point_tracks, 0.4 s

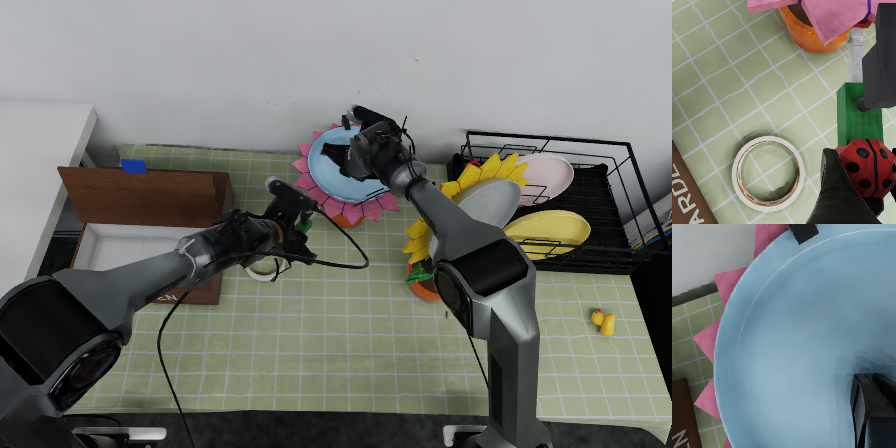R 31 -110 863, -15 3 99, 92 37 13, 0. L -82 26 805, 21 5 98, 83 52 -21, 29. Camera 893, 8 -47 -88
0: (364.2, 157.8, 0.745)
1: (346.7, 166.8, 0.862)
2: (355.9, 170.7, 0.864)
10: (268.5, 236.2, 0.688)
11: (302.7, 244.8, 0.800)
12: (281.3, 230.8, 0.811)

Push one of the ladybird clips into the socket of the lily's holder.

0: (363.1, 164.5, 0.755)
1: (347.1, 175.5, 0.873)
2: (356.2, 179.2, 0.875)
10: (269.3, 236.2, 0.691)
11: (300.8, 243.0, 0.804)
12: (285.2, 232.6, 0.812)
